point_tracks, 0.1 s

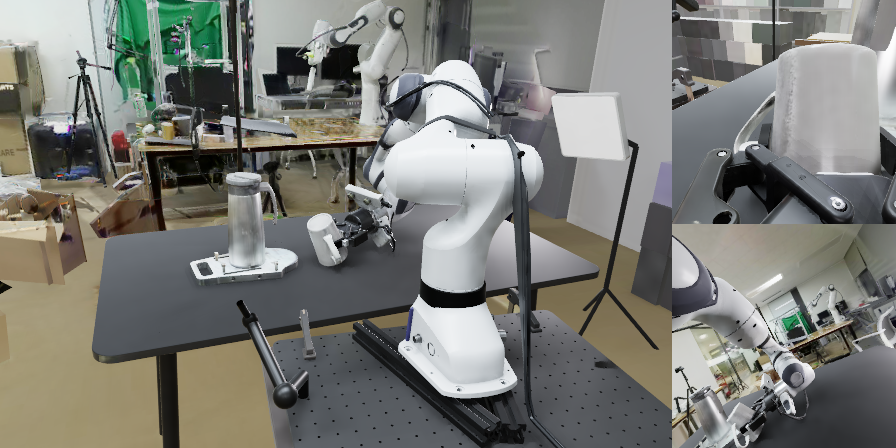R -35 48 1401, -73 35 -59, -68 -26 68, 84. Camera 587, 2 -94 -34
0: (354.5, 225.9, 1.471)
1: (336.3, 247.3, 1.365)
2: (310.5, 236.3, 1.436)

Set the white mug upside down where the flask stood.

0: (354.2, 226.9, 1.472)
1: (335.5, 248.7, 1.368)
2: (311.1, 238.4, 1.434)
